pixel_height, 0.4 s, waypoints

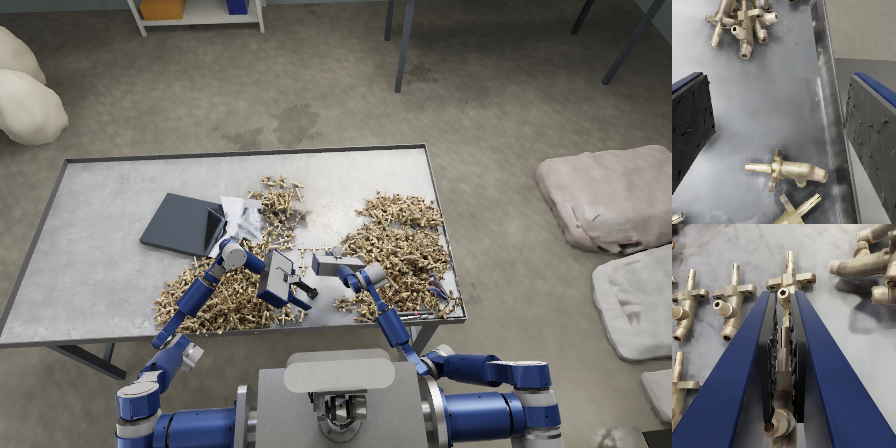R -26 1234 661, -24 69 68, 96 27 7, 5. L -93 1187 485, 66 73 -18, -3 -22 -98, 57. Camera 1286, 0 84 54, 100 0 0

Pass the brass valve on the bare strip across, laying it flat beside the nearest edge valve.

R329257041500500499495 L306300097497502502499
